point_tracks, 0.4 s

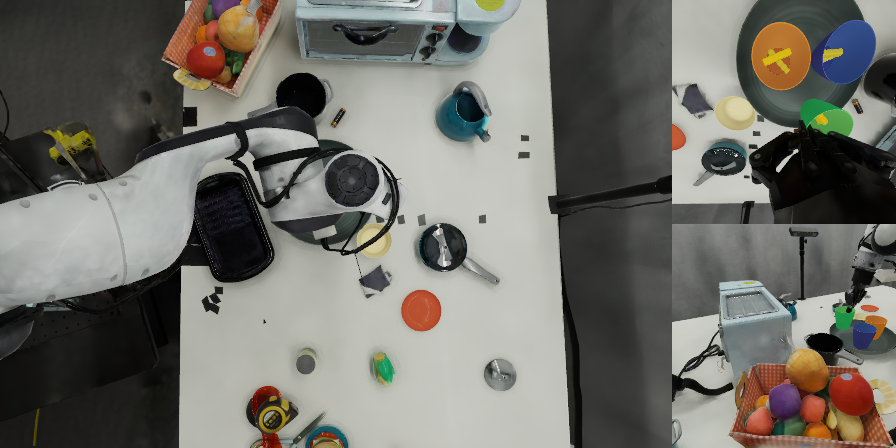R 49 -87 840, 8 -9 99, -30 -95 -6, 4. Camera 938, 0 -7 -100
0: (357.2, 182.9, 0.721)
1: (360.4, 188.9, 0.841)
2: (357.1, 178.4, 0.839)

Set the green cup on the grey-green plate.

0: (351.5, 190.6, 0.730)
1: (355.7, 194.2, 0.849)
2: (352.4, 185.5, 0.848)
